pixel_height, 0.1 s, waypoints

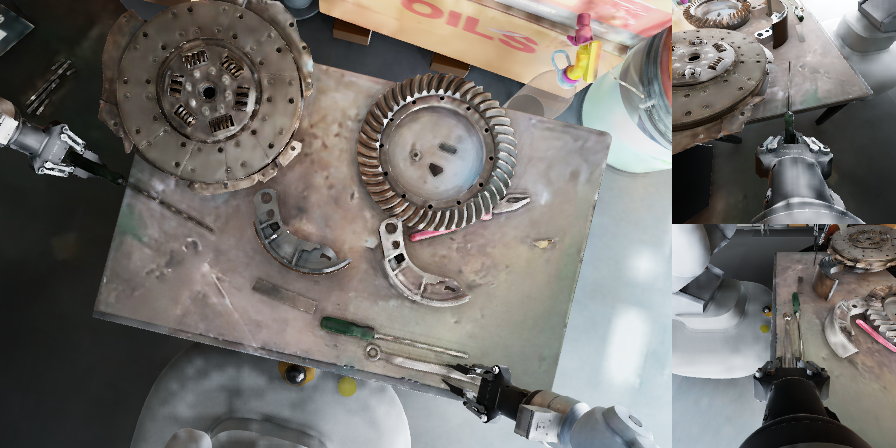R 191 980 -200, -55 82 15, 25 -1 97, 25. L -436 993 162, 44 87 -23, -47 0 -88, 23. Camera 995, -1 100 6, 100 1 0

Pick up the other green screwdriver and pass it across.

R448375014499501500502 L099170002499499500477
